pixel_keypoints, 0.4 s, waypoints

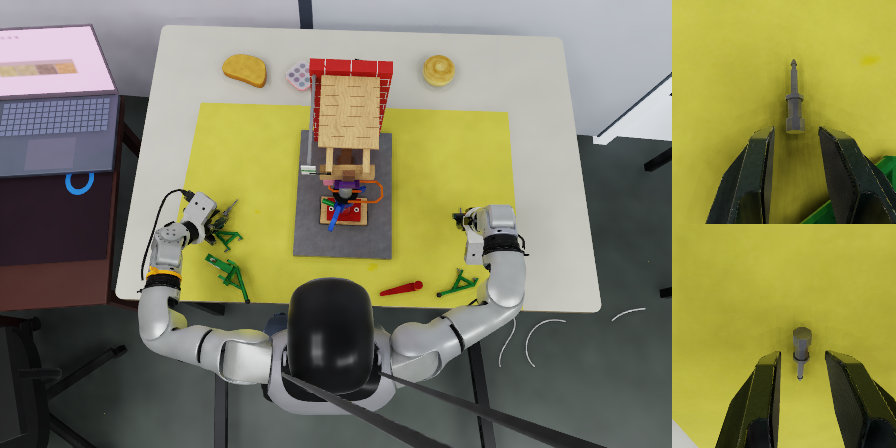R 303 -1 1044, -1 4 100, -100 0 -1, 24. L -273 -19 1055, 43 -34 83, 80 57 -18, 25. Camera 1024, 1 -30 -96

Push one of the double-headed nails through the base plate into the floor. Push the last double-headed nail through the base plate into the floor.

R642498519634501517618501517 L355513514396493514384480512
